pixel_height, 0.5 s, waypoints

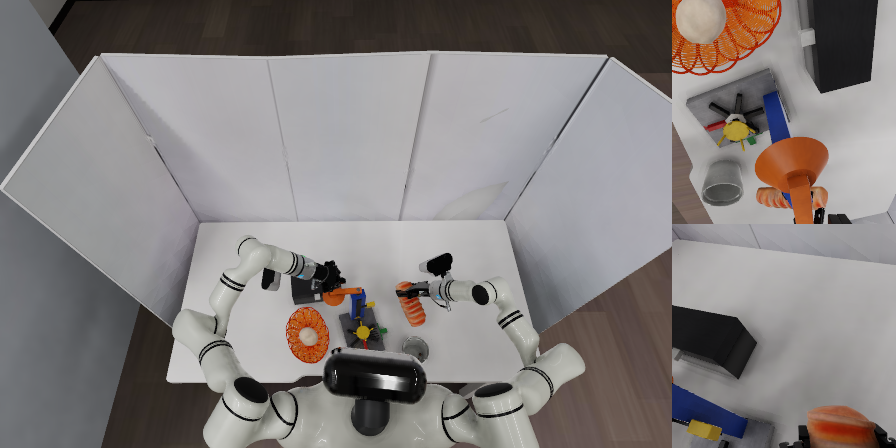R 200 1184 483, -50 80 35, 82 29 50, 52. L -6 1047 455, 64 77 9, 7 -18 98, 0. Camera 1311, -2 85 53, 100 2 0

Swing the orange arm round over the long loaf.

R386300196549472545487 L342281264500500500500
